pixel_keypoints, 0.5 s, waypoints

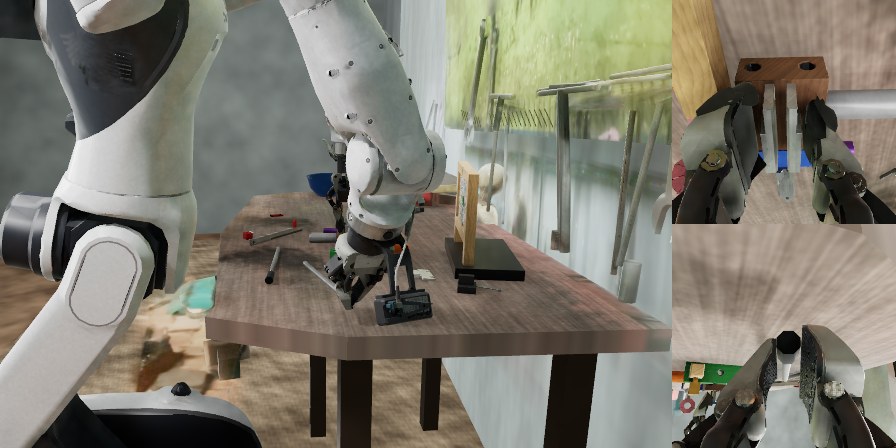R 19 106 840, -20 74 64, -92 9 -38, 14. L 28 6 1184, -1 97 23, -100 -3 5, 25. Camera 336, 0 -97 -24

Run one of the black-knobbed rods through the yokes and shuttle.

R514527521520610519507609535 L515425501508510501518511502
